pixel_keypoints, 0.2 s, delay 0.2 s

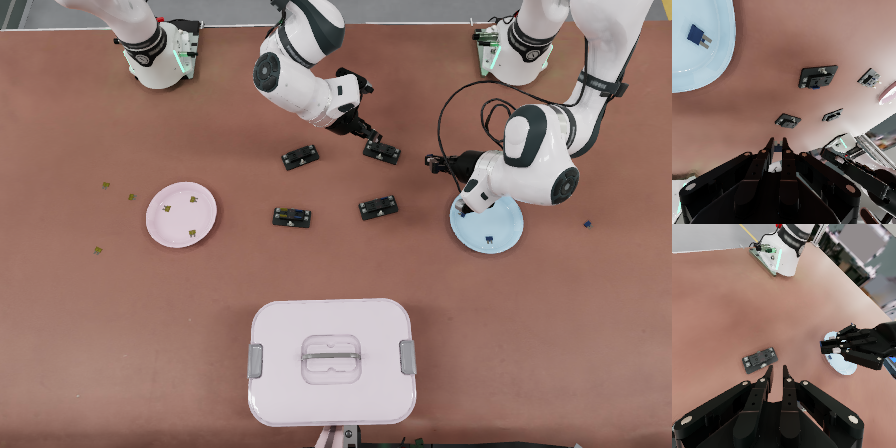R 93 -214 1023, 62 16 77, 61 51 -60, 18. L 236 -155 1024, -47 -25 85, -88 18 -43, 16. Camera 1034, -2 -35 -94

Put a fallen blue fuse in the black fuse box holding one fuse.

R508344500534366498542373502 L605419520567402513574398505
